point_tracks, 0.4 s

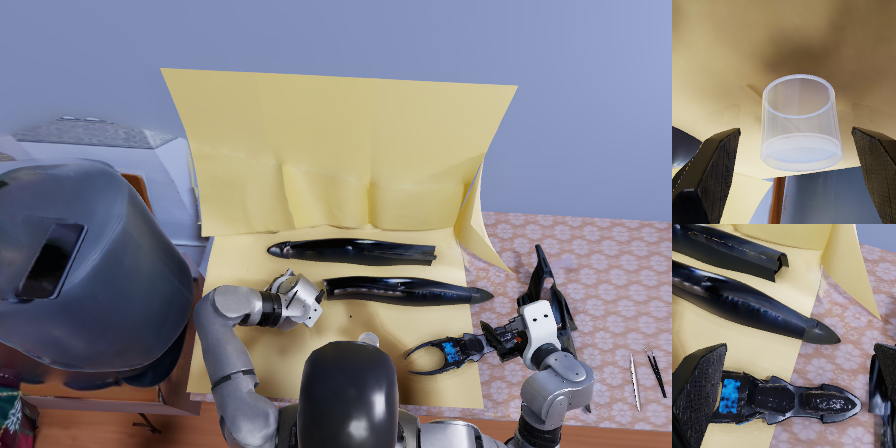R 307 170 888, -28 -41 87, 94 -28 17, 82. L -138 155 1066, -42 14 90, -55 75 -37, 64. Camera 1053, 1 -44 -90
0: (547.8, 360.7, 0.784)
1: (479.5, 326.3, 0.879)
2: (529.1, 308.6, 0.897)
10: (291.3, 294.2, 0.959)
11: (261.4, 310.6, 1.051)
12: (284.3, 279.9, 1.082)

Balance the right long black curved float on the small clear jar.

0: (547.8, 360.7, 0.784)
1: (479.6, 326.3, 0.879)
2: (529.2, 308.6, 0.896)
10: (285.2, 287.3, 0.942)
11: (260.0, 308.2, 1.037)
12: (283.3, 276.8, 1.068)
